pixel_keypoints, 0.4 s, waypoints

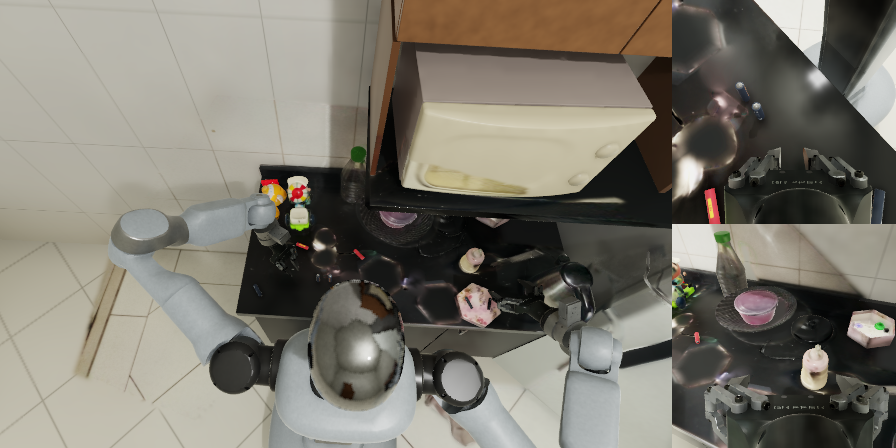R 494 179 1086, -29 -35 89, 94 -26 21, 102. L -144 166 1271, 29 68 67, -65 66 -39, 27. Camera 1262, 2 -49 -87

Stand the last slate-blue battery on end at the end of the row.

L430568445426592471440578471
